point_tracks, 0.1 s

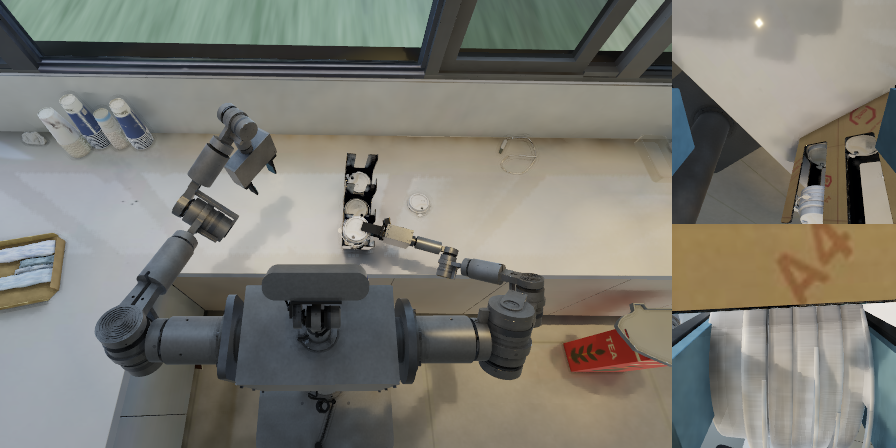R 99 15 1193, -96 -26 13, 9 17 98, 47. L -228 -138 1114, 12 46 88, 56 -76 32, 82. Camera 1248, 1 -46 -89
0: (401.1, 238.0, 1.177)
1: (365.7, 226.9, 1.160)
2: (365.9, 230.0, 1.225)
10: (250.0, 155.7, 1.008)
11: (272.8, 168.1, 1.130)
12: (252.2, 191.7, 1.098)

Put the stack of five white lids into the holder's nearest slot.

0: (397.3, 240.8, 1.229)
1: (363.1, 229.9, 1.222)
2: (364.5, 232.8, 1.283)
10: (250.0, 155.7, 1.008)
11: (272.8, 168.1, 1.130)
12: (252.1, 191.8, 1.098)
